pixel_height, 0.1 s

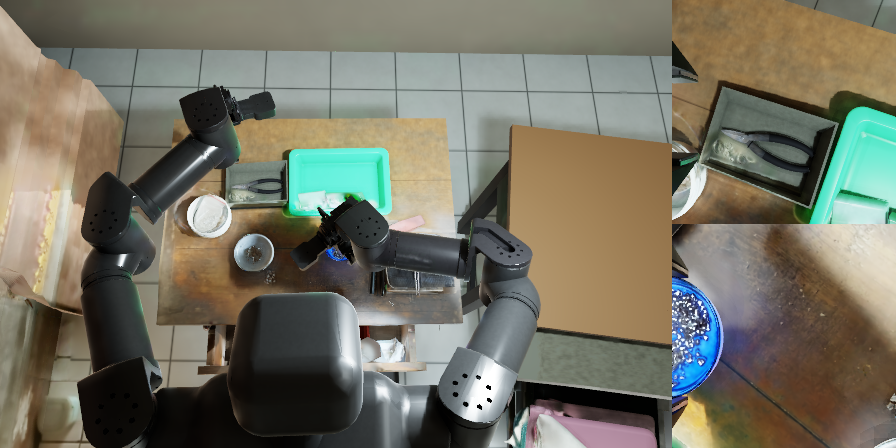R 23 1209 320, 0 100 0, -61 0 79, 82. L -244 1092 521, 0 100 0, 35 0 -94, 50. Camera 1259, 1 95 30, 100 -1 0

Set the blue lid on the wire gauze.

R348246056500502500459 L229151167500500500501
